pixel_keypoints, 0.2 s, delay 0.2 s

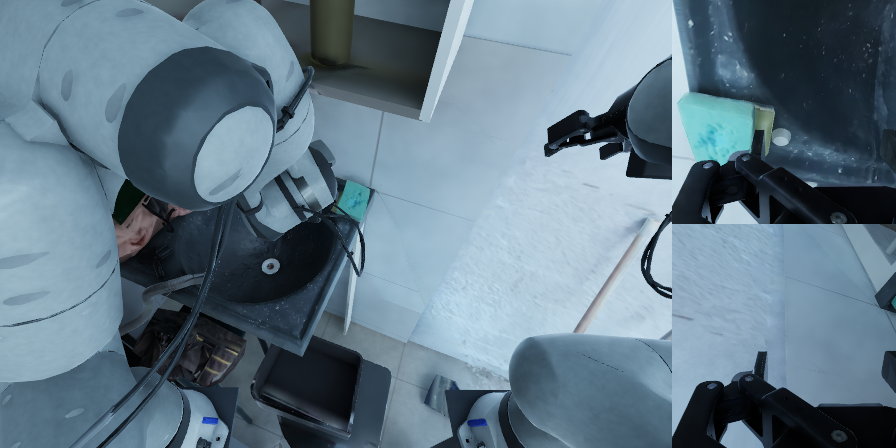R 387 -116 551, -4 19 98, -100 -6 -3, 88. L -62 -63 900, 13 28 95, -97 -16 18, 87. Camera 888, 2 -63 -78

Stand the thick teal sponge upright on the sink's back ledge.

L512432495493449494531463504
